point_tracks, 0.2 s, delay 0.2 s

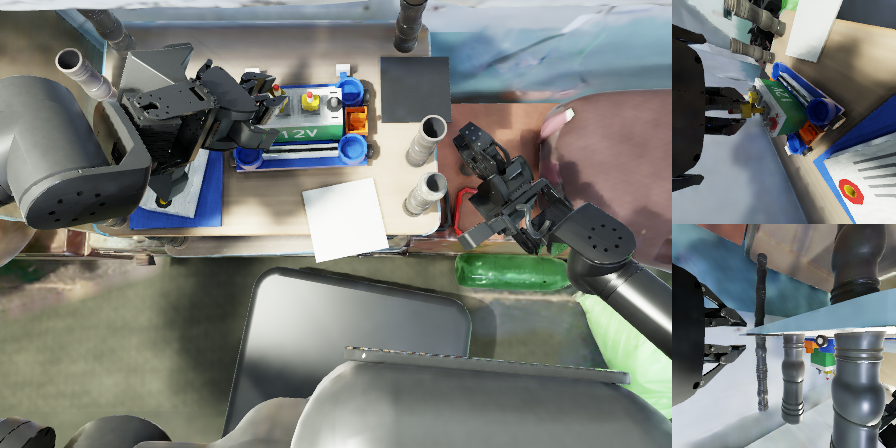R 229 -155 758, -61 -78 12, 0 -15 -99, 28. L -91 -184 607, 51 -42 75, -68 -73 5, 25. Camera 730, 0 -16 -99
0: (510.2, 188.6, 0.743)
1: (461.5, 140.8, 0.781)
2: (469.5, 131.1, 0.734)
10: (209.7, 113.6, 0.517)
11: (260.9, 83.1, 0.608)
12: (282.2, 105.6, 0.606)

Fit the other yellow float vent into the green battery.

0: (510.2, 188.6, 0.743)
1: (461.4, 140.8, 0.781)
2: (469.4, 131.2, 0.734)
10: (196.2, 100.1, 0.527)
11: (263.8, 85.2, 0.615)
12: (274.5, 105.6, 0.613)
